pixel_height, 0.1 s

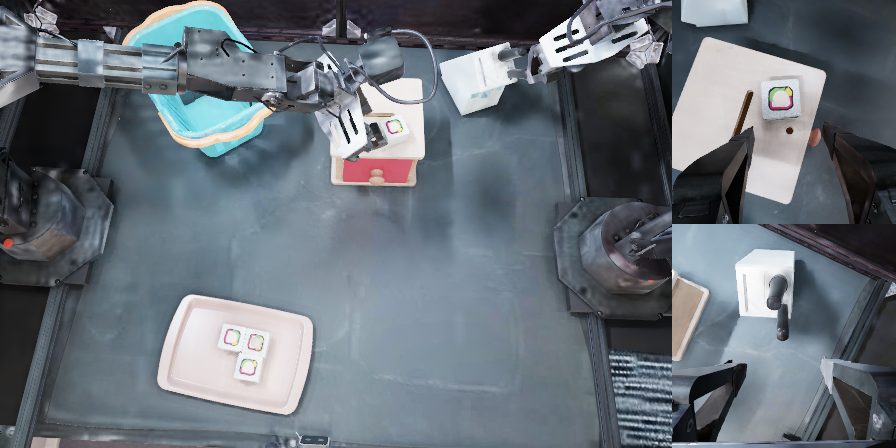R 325 630 493, -14 94 30, 92 2 39, 61. L 60 667 418, 61 76 20, 32 -1 -95, 56. Camera 827, 1 93 36, 100 -1 0

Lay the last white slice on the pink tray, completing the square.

R550068200500498500501 L373126161500500500501
